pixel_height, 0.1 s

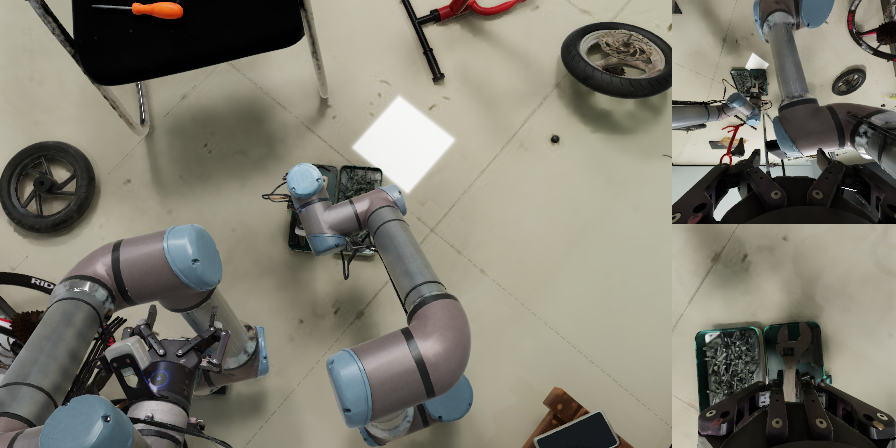R -115 1376 313, 0 100 -1, -98 0 19, 20. L -269 815 38, -4 59 81, -99 -11 3, 87. Camera 1439, -4 98 20, 100 4 0

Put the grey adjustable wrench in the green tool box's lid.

R321215062500501500480 L185309623500500500501
